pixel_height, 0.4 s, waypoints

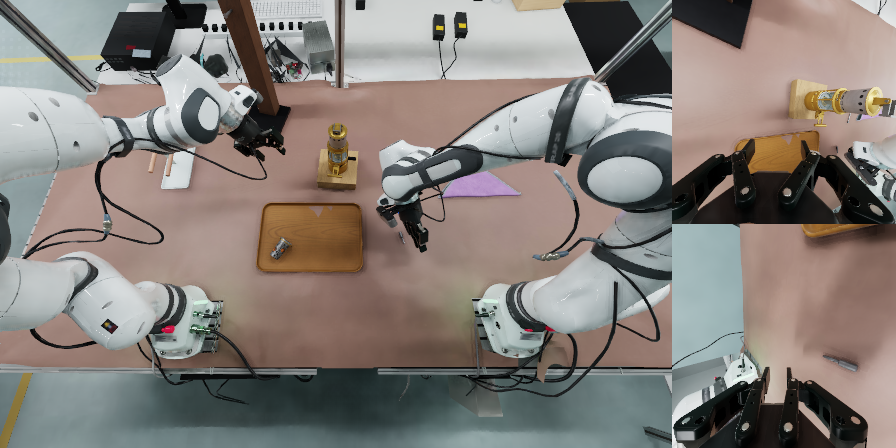R 273 864 244, 36 66 -66, -20 75 63, 29. L -207 710 499, 41 91 1, 91 -41 1, 75. Camera 935, -1 94 35, 100 1 0

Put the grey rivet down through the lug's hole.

R418239074485469522499 L274155226500500500501
